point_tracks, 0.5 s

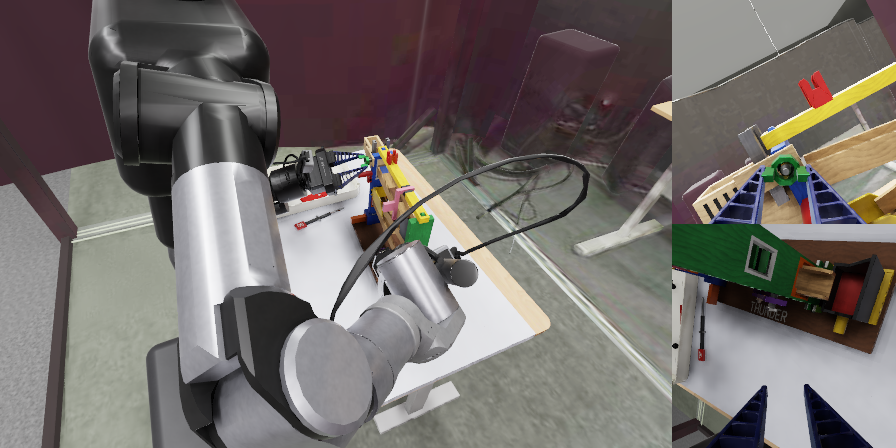R 108 114 788, 4 4 100, 46 88 -6, 29. L 64 -154 962, 94 -28 -19, 23 94 -26, 31. Camera 821, 0 -69 -72
0: (396.4, 287.7, 0.668)
1: (383.9, 269.7, 0.789)
2: (395.4, 291.4, 0.786)
10: (316.7, 176.3, 0.985)
11: (364.5, 171.0, 0.955)
12: (359.5, 152.3, 0.969)

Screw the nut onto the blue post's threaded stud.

0: (396.4, 287.6, 0.668)
1: (383.9, 269.6, 0.789)
2: (395.4, 291.3, 0.786)
10: (317.7, 176.4, 0.985)
11: (365.3, 169.9, 0.956)
12: (360.8, 153.6, 0.968)
